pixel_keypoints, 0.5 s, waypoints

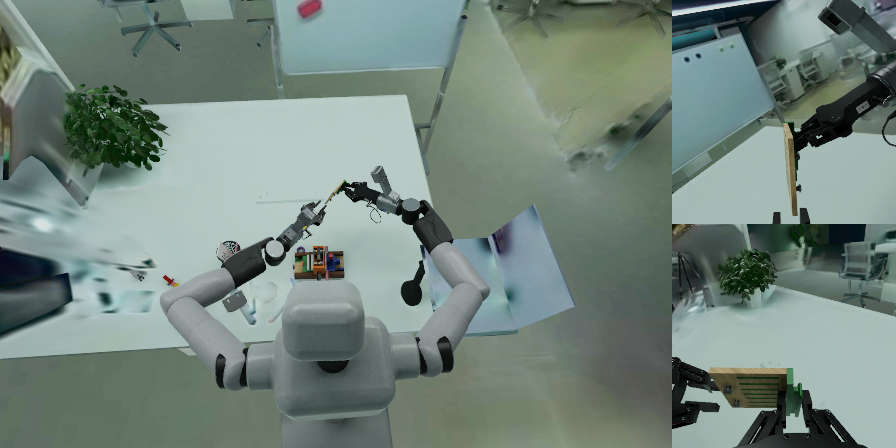R 37 -135 1355, -84 -35 42, 54 -66 53, 15. L -54 -66 1343, 56 -62 55, 73 68 1, 19. Camera 1345, 0 -52 -86

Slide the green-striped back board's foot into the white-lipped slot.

R538463500507447501510443496 L465502499488476500482468500
